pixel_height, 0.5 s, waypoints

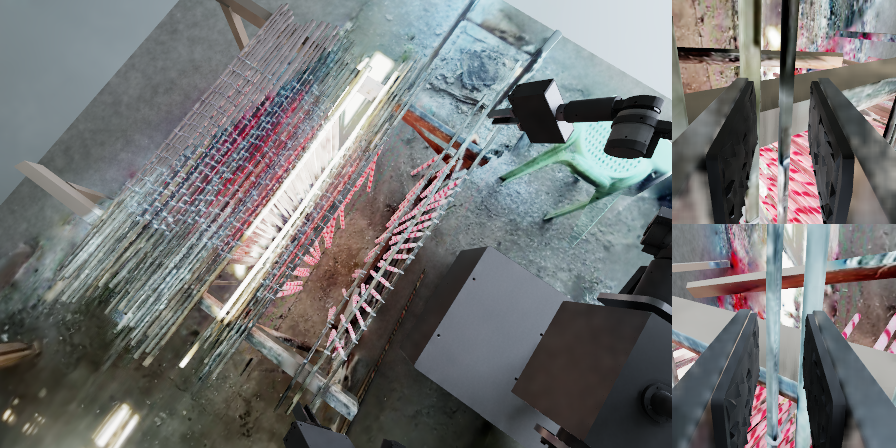R 429 795 405, -47 81 35, 67 58 -47, 15. L -76 778 -317, -49 81 33, -67 -59 46, 18. Camera 1544, 0 99 15, 100 0 0

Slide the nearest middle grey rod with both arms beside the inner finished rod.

R510121766503500505571 L312424781502500503568
